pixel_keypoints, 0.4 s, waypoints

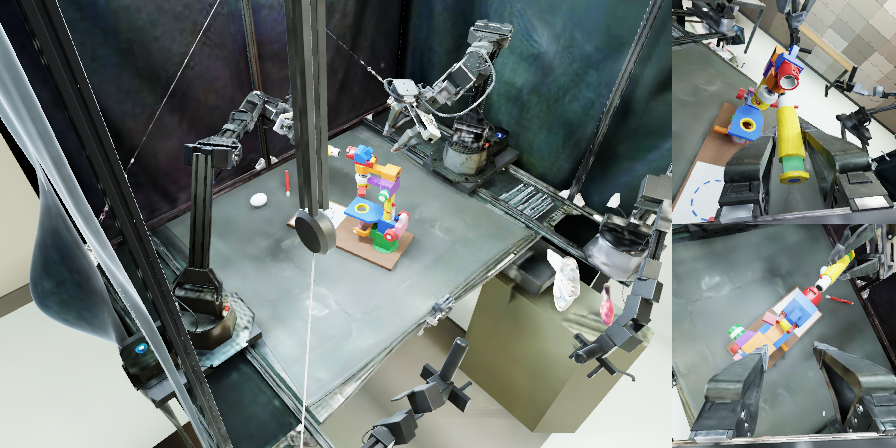R 132 -199 1161, -66 55 51, -28 -81 51, 45. L -40 -195 1252, 79 57 -22, -36 14 -92, 23. Camera 1017, 0 -71 -71

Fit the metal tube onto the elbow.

R593325500560389502551363499 L453348493488385501491385484
